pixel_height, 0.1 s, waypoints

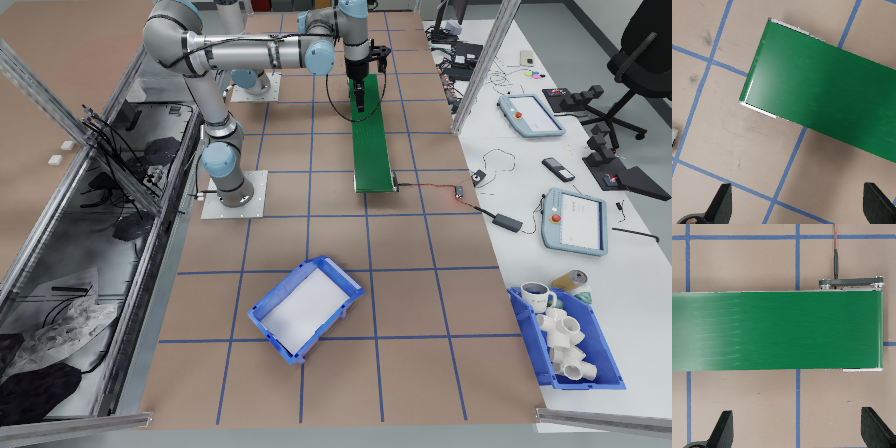R 78 679 895, 12 99 1, 2 0 -100, 89. L 53 694 1370, -2 100 8, 38 8 -92, 89. Camera 1013, -1 86 51, 100 1 0

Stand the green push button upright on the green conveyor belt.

L351036274499505501500
